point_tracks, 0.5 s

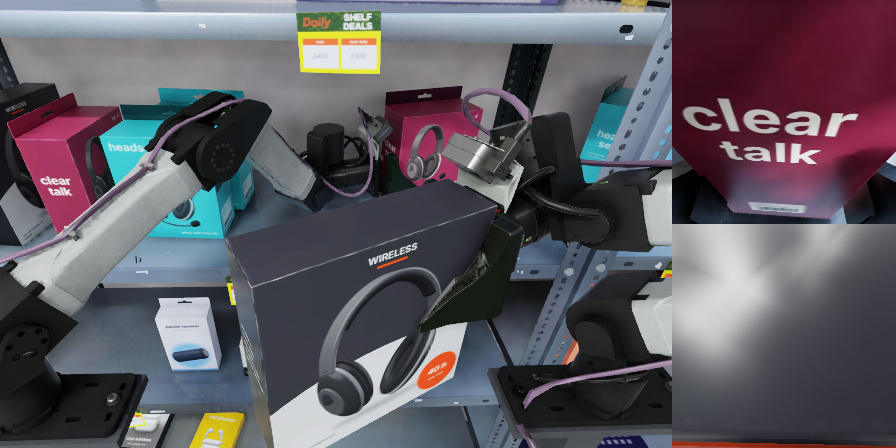R 72 70 386, -87 32 -37, -48 -47 74, 62. L 143 -96 837, 93 -20 32, 38 51 -77, 75. Camera 424, 1 -84 -55
0: (496.6, 252.8, 0.430)
1: (436.8, 322.4, 0.356)
2: (384.9, 272.1, 0.416)
10: (351.8, 188.8, 0.798)
11: (414.9, 188.9, 0.800)
12: (392.2, 169.9, 0.873)

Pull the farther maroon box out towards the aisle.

0: (496.6, 252.8, 0.430)
1: (422.1, 308.2, 0.371)
2: (396.5, 283.4, 0.401)
10: (356.9, 205.5, 0.747)
11: (422.1, 216.0, 0.724)
12: (417.3, 201.1, 0.772)
